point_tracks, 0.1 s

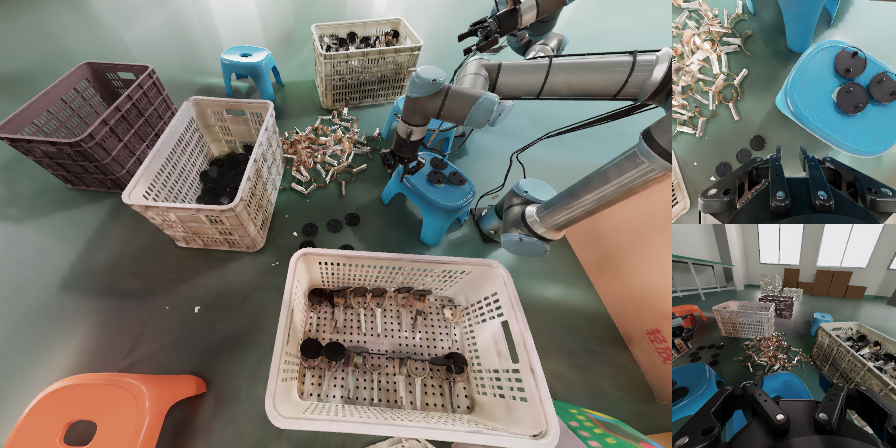R 454 -649 887, -85 23 46, 2 -88 47, 87. L 200 -157 796, 0 52 85, 93 32 -20, 32. Camera 837, 0 -52 -85
0: (498.6, 26.4, 0.831)
1: (463.7, 54.6, 0.862)
2: (457.1, 38.8, 0.912)
10: (405.8, 147.2, 0.693)
11: (404.6, 178.5, 0.790)
12: (389.2, 174.0, 0.801)

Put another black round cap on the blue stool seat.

10: (369.3, 165.7, 0.730)
11: (371.3, 195.0, 0.823)
12: (359.2, 187.4, 0.841)
